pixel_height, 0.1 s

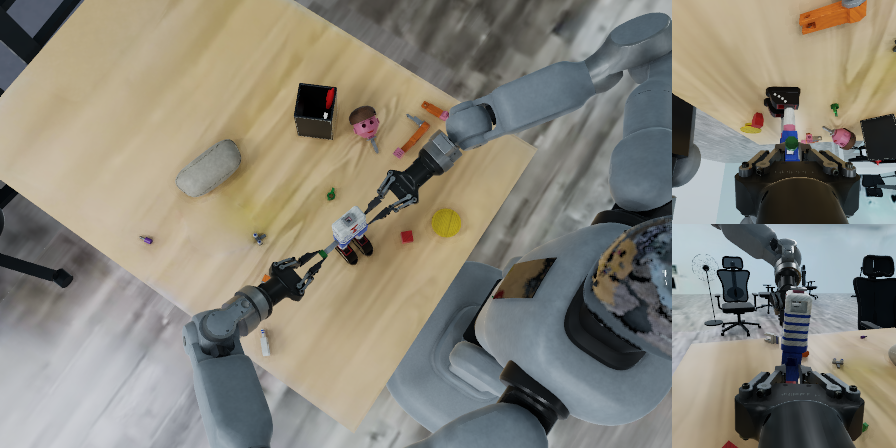R 52 1229 294, -74 27 -61, -64 -1 77, 18. L -52 1225 209, 63 51 58, -68 1 73, 19. Camera 1356, -1 97 22, 100 1 0

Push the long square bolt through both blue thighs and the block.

R367221127499499500501 L328253132501503499481
